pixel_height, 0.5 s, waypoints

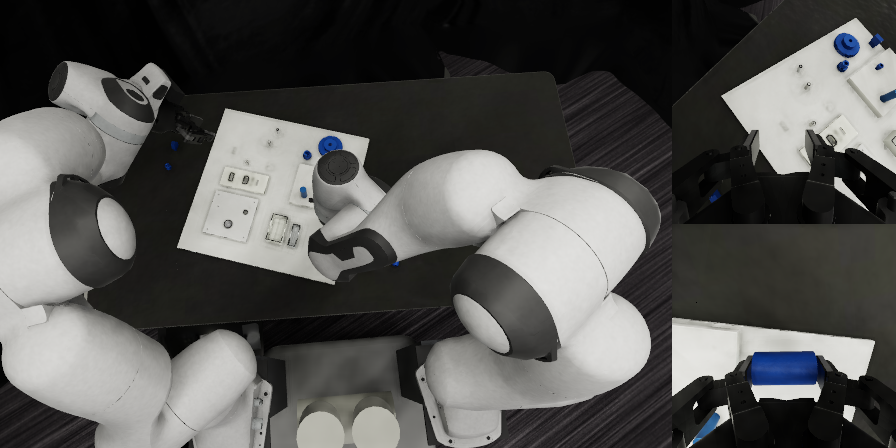R -11 1035 309, -3 100 -3, -11 -3 -99, 57. L -313 960 529, 48 85 20, 62 -17 -77, 46. Camera 1091, -1 95 30, 100 1 0

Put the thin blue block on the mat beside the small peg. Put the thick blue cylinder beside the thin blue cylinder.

R372242063502512497460 L202131136500502501501
